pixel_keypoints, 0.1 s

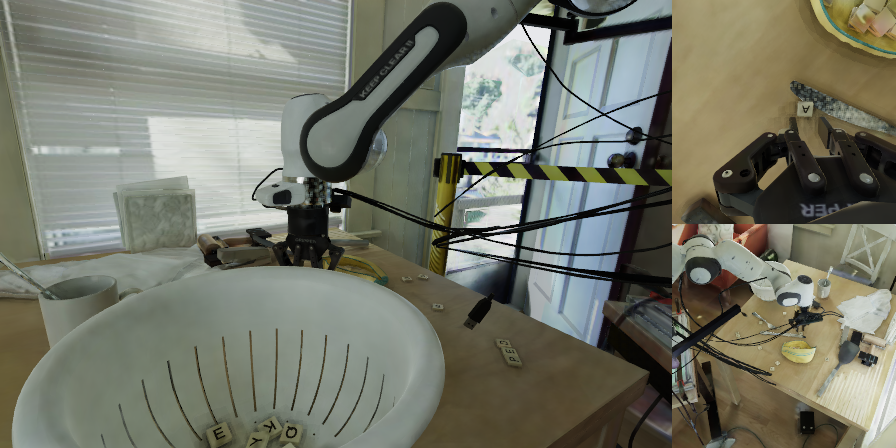R -53 125 623, -1 97 23, 96 7 -26, 30. Camera 291, 2 -97 -23

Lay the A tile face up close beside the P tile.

R471512504461600504483605505
